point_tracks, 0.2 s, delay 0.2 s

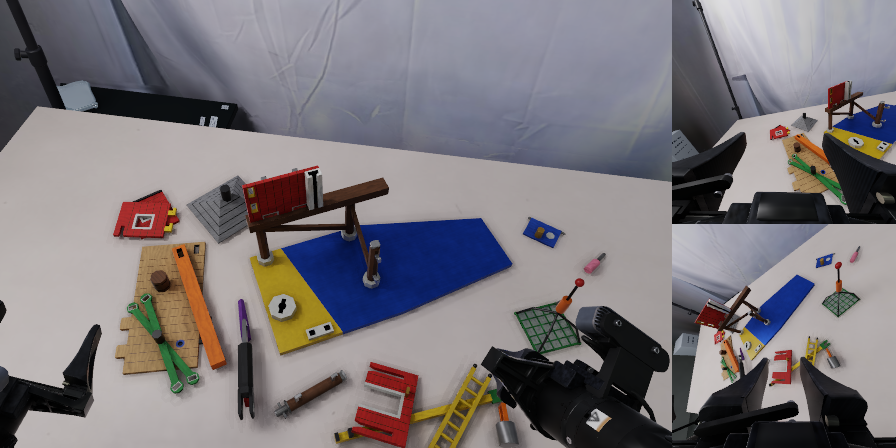R 189 154 539, -21 -10 97, 81 53 23, 40. L -321 113 567, 14 -72 68, 96 26 7, 100. Camera 734, 0 -61 -79
0: (597.9, 427.0, 0.423)
1: (495.8, 357.7, 0.532)
2: (537.9, 384.7, 0.546)
10: (-23.5, 436.2, 0.486)
11: (98.1, 340.5, 0.572)
12: (-11.2, 313.7, 0.563)

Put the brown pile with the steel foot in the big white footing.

0: (535.5, 360.0, 0.458)
1: (446.6, 332.7, 0.569)
2: (483.1, 368.1, 0.575)
